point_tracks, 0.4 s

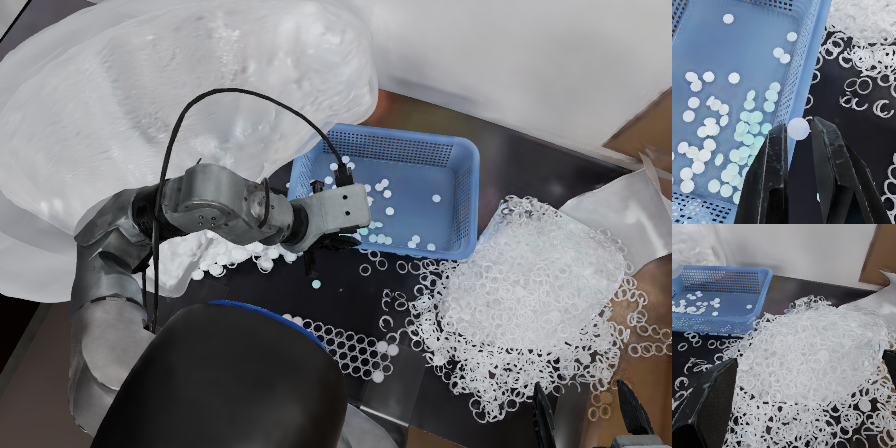R 263 179 545, -2 -81 58, 100 -1 2, 82. L 22 17 675, 66 16 73, 14 93 -33, 11. Camera 753, 0 -33 -94
0: (619.2, 519.2, 0.475)
1: (533.5, 391.3, 0.544)
2: (627.9, 389.6, 0.546)
10: (286.0, 222.3, 0.587)
11: (354.1, 247.9, 0.670)
12: (350.5, 226.0, 0.680)

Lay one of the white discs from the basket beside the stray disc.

0: (619.2, 519.1, 0.475)
1: (533.4, 391.2, 0.544)
2: (627.8, 389.5, 0.546)
10: (272.2, 262.2, 0.593)
11: (339.2, 275.2, 0.681)
12: (336.1, 261.1, 0.688)
